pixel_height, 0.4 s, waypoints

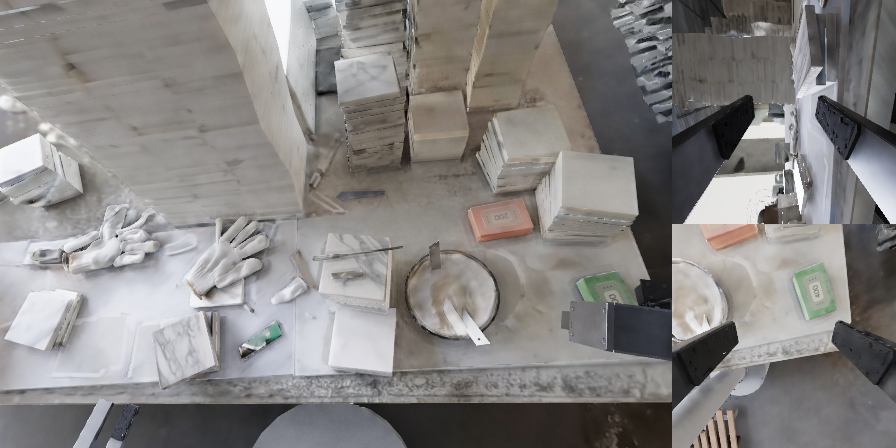R 276 554 100, 4 97 26, 98 1 -18, 94. L -442 621 2, 25 7 97, -1 100 -7, 59. Camera 696, -13 89 44, 99 15 0

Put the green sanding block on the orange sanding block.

R621309109492480499495 L118412075500500500501
